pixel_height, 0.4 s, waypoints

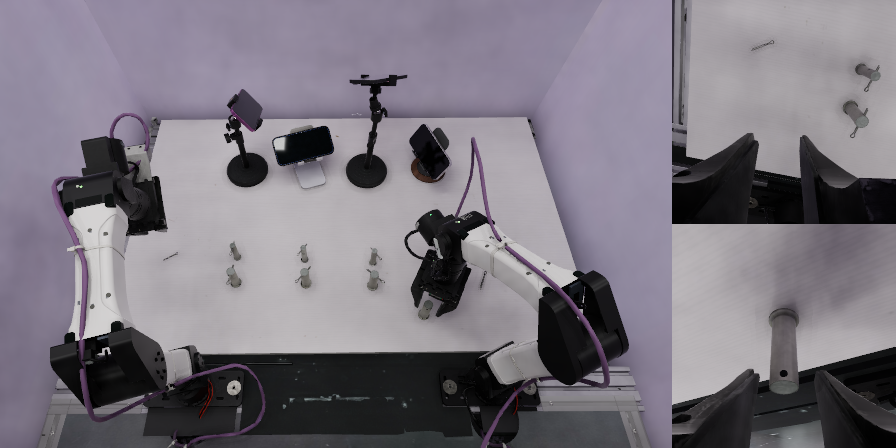R 202 897 345, 0 100 -2, 89 -1 -45, 40. L -360 738 447, -11 87 49, 98 0 21, 30. Camera 960, 0 85 52, 100 0 0

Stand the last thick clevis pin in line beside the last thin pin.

R428303055501499500501 L154226222500500500500
